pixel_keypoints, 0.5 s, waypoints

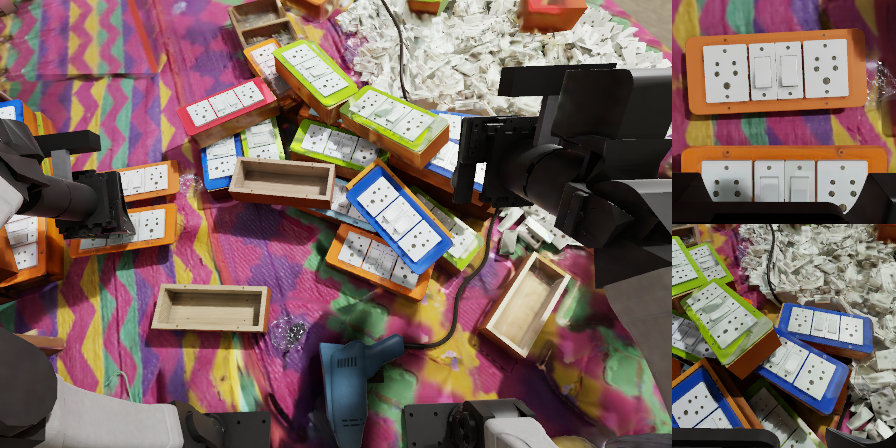R 203 -60 452, -3 -41 91, 100 -4 2, 72. L -392 16 582, -6 7 100, 99 -14 7, 40. Camera 613, 1 -38 -93

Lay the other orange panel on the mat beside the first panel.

R694485501612439501677434501 L245522548297522536286524541
